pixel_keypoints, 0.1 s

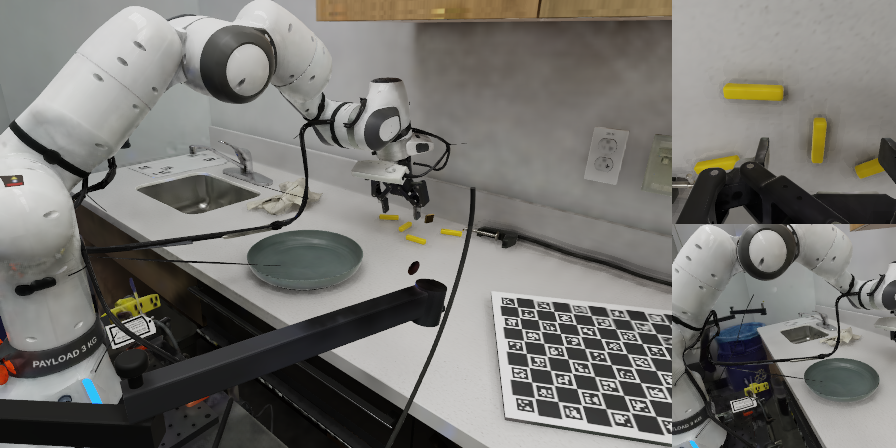R 166 -21 1193, 17 84 51, -78 -20 59, 88. Camera 484, 0 -92 -38

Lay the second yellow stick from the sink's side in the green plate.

R566432514587500521553487514
